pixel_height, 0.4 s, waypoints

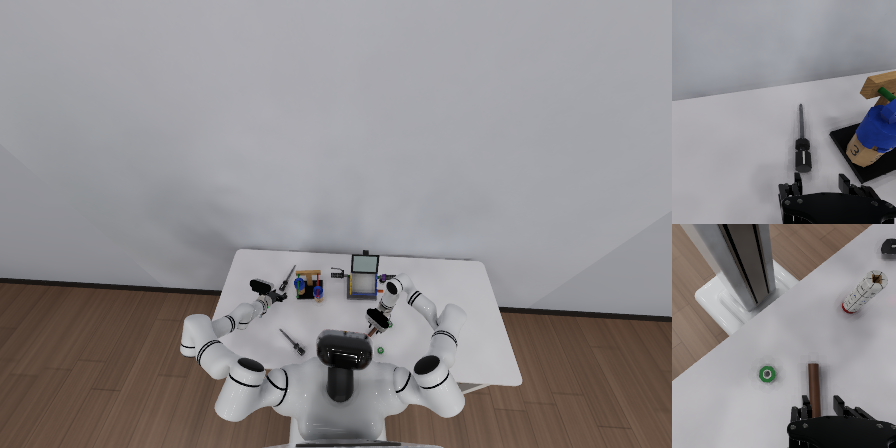R 172 1212 380, -17 97 -19, -71 1 70, 33. L -278 1217 547, 20 75 63, 95 0 -31, 49. Camera 1281, 0 78 63, 100 0 0

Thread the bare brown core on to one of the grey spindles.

R375328068500500500501 L277290062498505501499
